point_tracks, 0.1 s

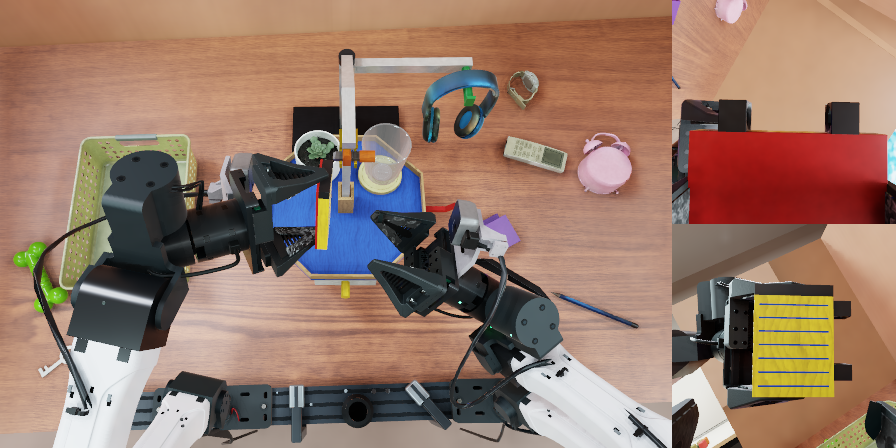R 52 21 571, -84 -46 -29, 9 -65 75, 83. L -23 -21 549, 91 -25 33, 4 -75 -66, 83. Camera 895, -1 -32 -95
0: (457.6, 284.0, 0.606)
1: (378.8, 273.3, 0.532)
2: (381.0, 213.8, 0.609)
10: (211.3, 231.8, 0.509)
11: (316.8, 168.0, 0.515)
12: (315.6, 238.4, 0.583)

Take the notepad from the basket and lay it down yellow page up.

0: (457.6, 284.0, 0.606)
1: (378.8, 272.9, 0.532)
2: (381.0, 214.0, 0.609)
10: (212.1, 237.6, 0.515)
11: (317.1, 191.3, 0.533)
12: (316.1, 233.3, 0.574)
